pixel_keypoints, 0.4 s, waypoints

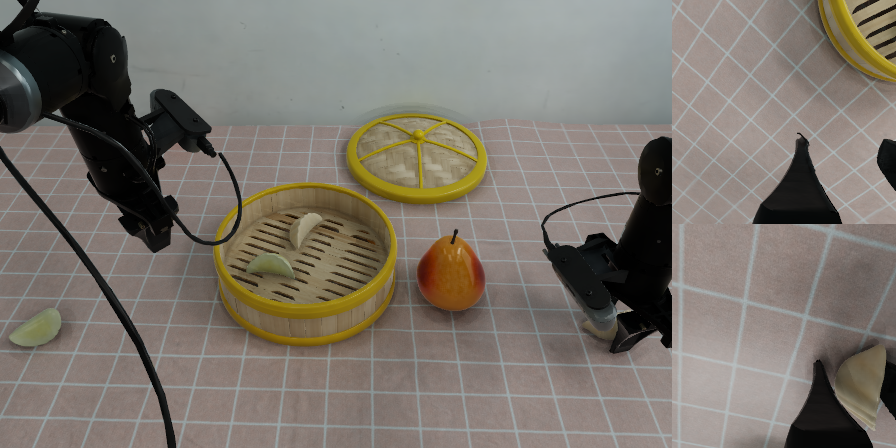R 308 117 635, 1 75 66, -23 -64 73, 38. L -206 -1 617, 0 62 79, 63 61 -48, 53. Camera 532, -1 -74 -68

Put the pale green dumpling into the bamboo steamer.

R809542500781676513761635491 L165432472216599452209521476
